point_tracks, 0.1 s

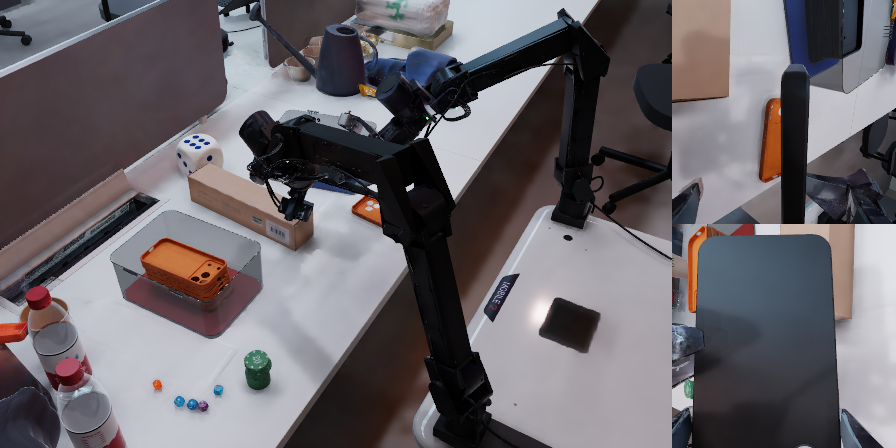R 28 -81 1192, -70 67 23, 40 10 91, 81. L -36 -78 1175, 25 11 96, 33 -94 2, 82. Camera 853, 0 -77 -63
0: (396.7, 136.7, 1.164)
1: (340.2, 176.7, 1.146)
2: (360.6, 185.6, 1.238)
10: (296.7, 169.8, 1.059)
11: (325.8, 156.6, 1.176)
12: (307.8, 208.2, 1.174)

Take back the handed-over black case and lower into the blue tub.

0: (393.2, 120.8, 1.167)
1: (340.9, 165.4, 1.163)
2: (358.3, 168.3, 1.243)
10: (306.0, 164.0, 1.034)
11: (332.6, 153.3, 1.155)
12: (309.9, 207.7, 1.146)
